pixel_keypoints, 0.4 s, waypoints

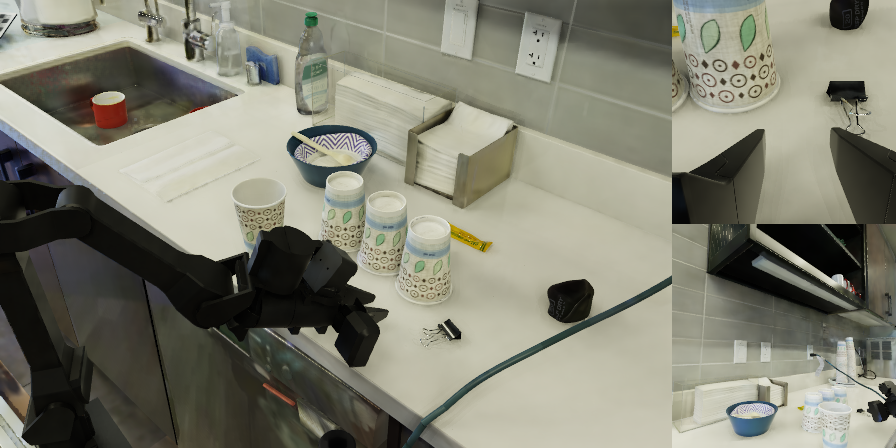R 52 114 901, 82 8 56, 46 50 -74, 32. Camera 659, 0 -82 -57

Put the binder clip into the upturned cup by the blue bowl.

R505640481567626482588665477
